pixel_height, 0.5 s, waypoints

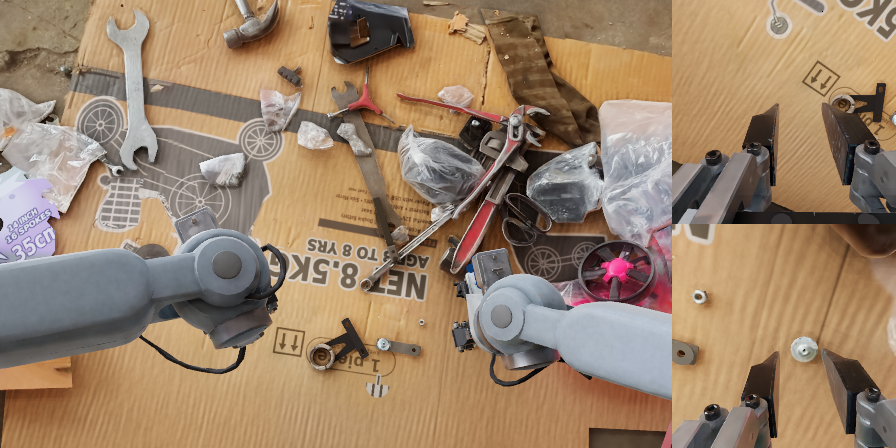R 203 1194 122, -3 100 0, 98 3 18, 29. L -117 1018 130, -3 100 0, 90 3 44, 28. Camera 1218, 0 97 24, 100 0 0

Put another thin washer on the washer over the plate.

R473341013500500500501 L245319200500500500499
